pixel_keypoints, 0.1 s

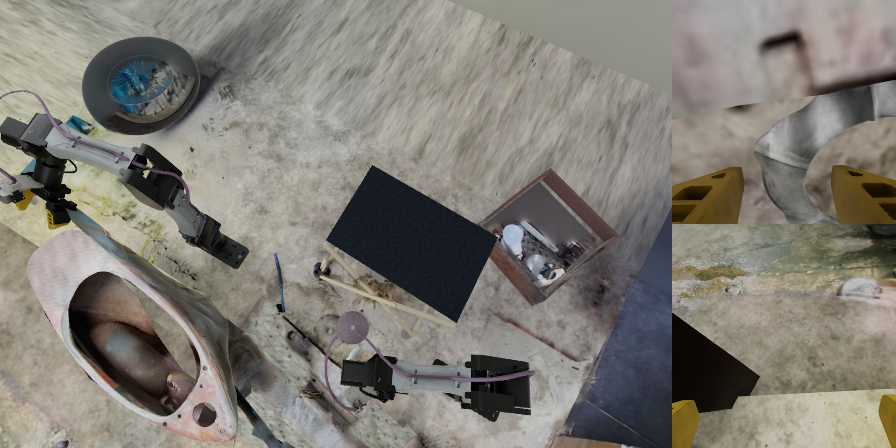R -692 -21 1031, -40 87 27, -86 -46 23, 94. L 109 409 1175, -1 35 94, -62 -74 27, 45. Camera 1259, 0 -35 -93

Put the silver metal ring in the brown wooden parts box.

L547728510536717508550743510
